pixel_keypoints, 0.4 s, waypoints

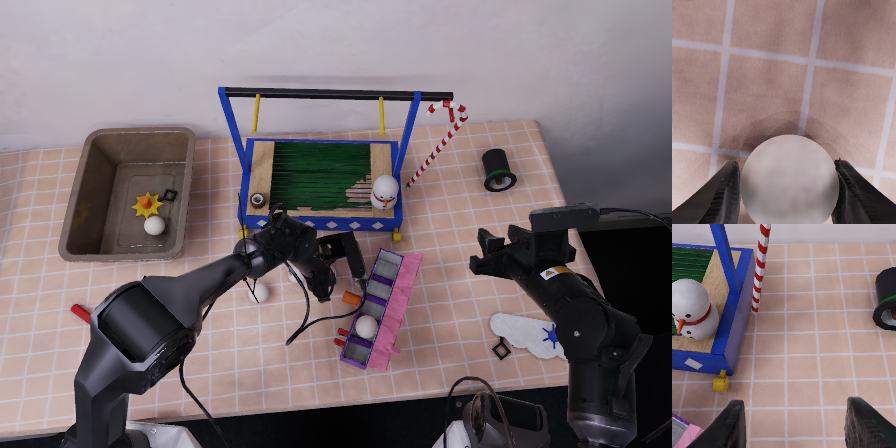R 245 16 654, -14 -42 90, 99 -11 10, 39. L -22 99 872, 21 37 91, 26 87 -41, 39. Camera 856, 2 -43 -90

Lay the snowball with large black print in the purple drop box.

R707579500642520500682513500 L473540392495591405488552405
